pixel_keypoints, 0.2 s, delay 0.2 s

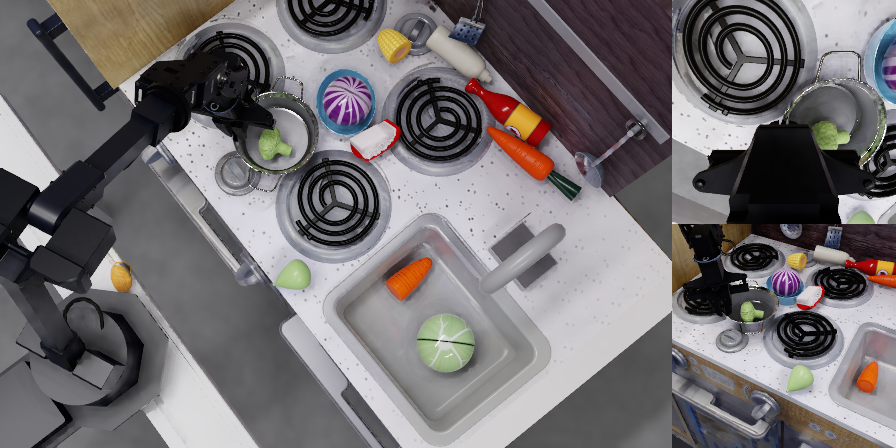R -115 -115 1031, 9 23 97, 96 22 -14, 9. Camera 1027, 0 -18 -98

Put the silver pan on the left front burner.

R365274477385334479401338479
